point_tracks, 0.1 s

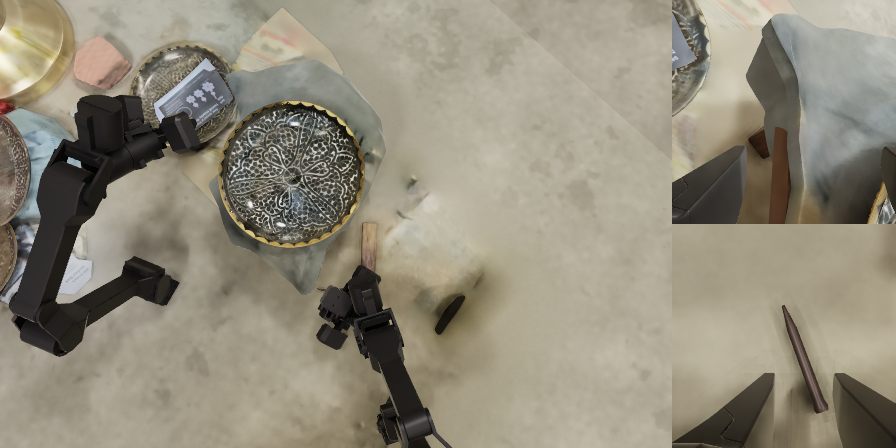R -1 170 1067, -44 -19 88, 52 -85 8, 22. L -284 -178 839, 41 -50 76, 86 -7 -51, 52. Camera 1113, 0 -22 -98
0: (360.7, 315.7, 0.962)
1: (330.7, 304.7, 1.065)
2: (340.1, 289.1, 1.069)
10: (131.5, 151.8, 0.748)
11: (194.6, 123.2, 0.820)
12: (167.8, 130.3, 0.857)

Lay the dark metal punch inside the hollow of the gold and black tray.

0: (359.7, 314.9, 0.967)
1: (329.7, 304.1, 1.070)
2: (339.4, 288.1, 1.073)
10: (131.7, 151.9, 0.748)
11: (195.0, 123.3, 0.820)
12: (167.8, 130.4, 0.858)
